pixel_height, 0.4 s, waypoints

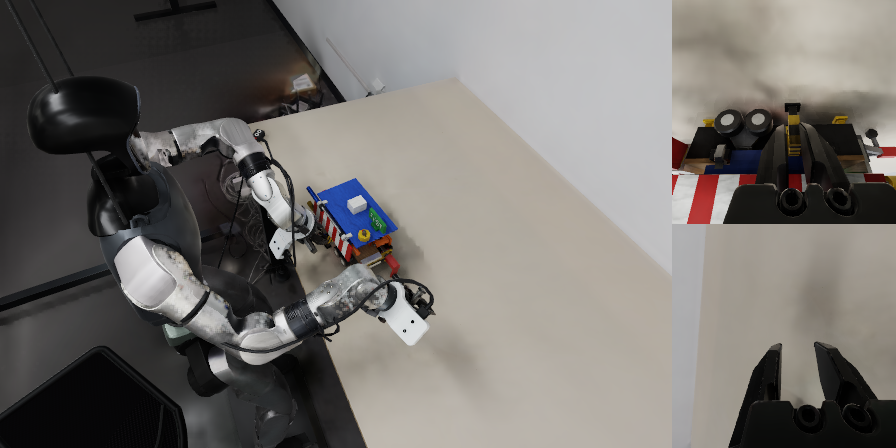R 170 694 353, 74 67 -3, -60 65 -47, 25. L -31 754 581, 45 86 26, -49 -1 87, 9. Camera 792, 0 77 64, 100 0 0

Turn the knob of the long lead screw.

R395277068522486539501 L322239038500500500491
